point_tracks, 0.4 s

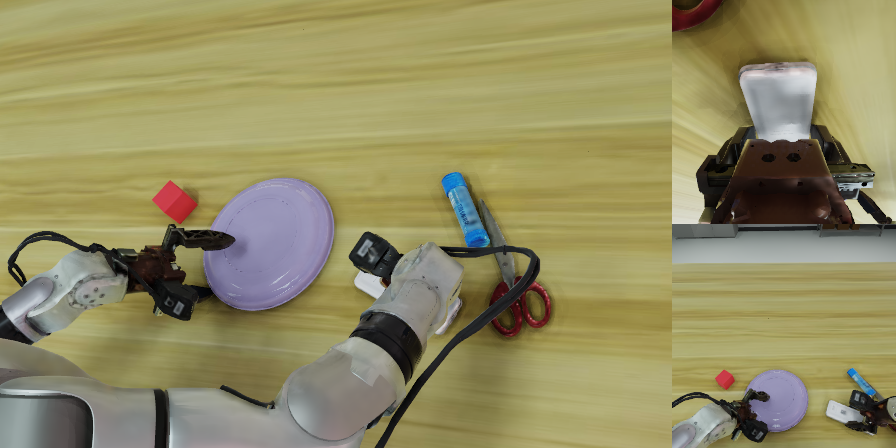R 78 77 813, -5 14 99, -60 79 -14, 47. L -157 57 913, 76 -3 65, 38 -79 -48, 79. Camera 733, -40 -43 -81
0: (419.9, 284.2, 0.694)
1: (419.7, 266.9, 0.818)
2: (385.8, 313.4, 0.808)
10: (128.6, 274.4, 0.835)
11: (227.7, 238.0, 0.890)
12: (205.3, 296.0, 0.937)

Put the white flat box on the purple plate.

0: (421.6, 284.2, 0.694)
1: (412.0, 281.3, 0.814)
2: (400.5, 296.5, 0.811)
10: (95.6, 289.8, 0.824)
11: (196.8, 248.9, 0.878)
12: (178.8, 310.4, 0.923)
